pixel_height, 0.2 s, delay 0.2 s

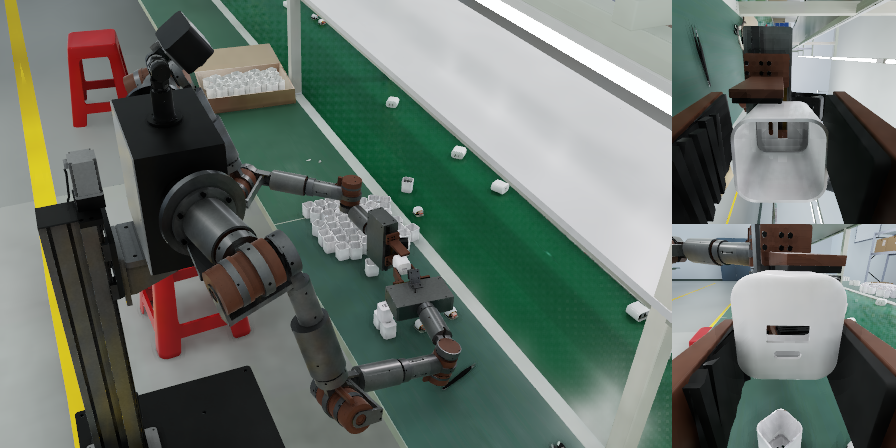R 171 1195 1531, -28 0 96, 96 -1 28, 34. L 169 1184 1572, 47 -1 -89, 0 -100 1, 36. Camera 1342, 0 56 83, 100 0 0

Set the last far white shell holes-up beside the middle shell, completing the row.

R404273147500500501495 L402260157500500500514
